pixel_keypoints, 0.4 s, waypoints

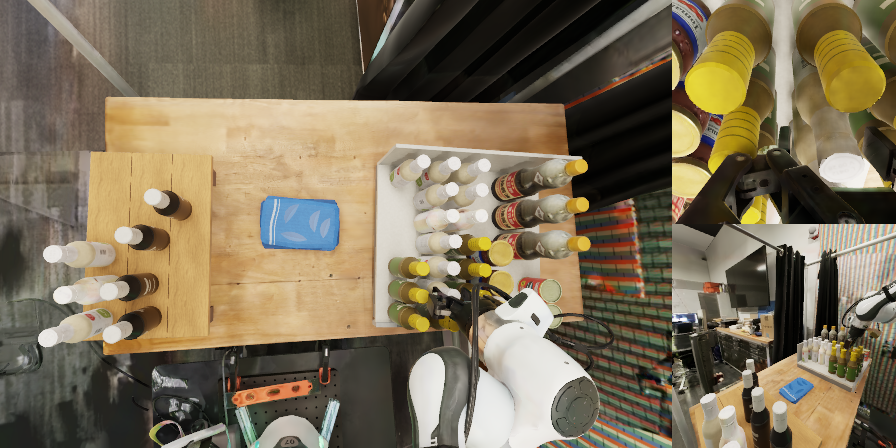R 229 139 752, -12 -19 97, -99 -4 -13, 52. Camera 912, 14 -9 -99

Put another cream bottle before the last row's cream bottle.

R662654395647610414607610411
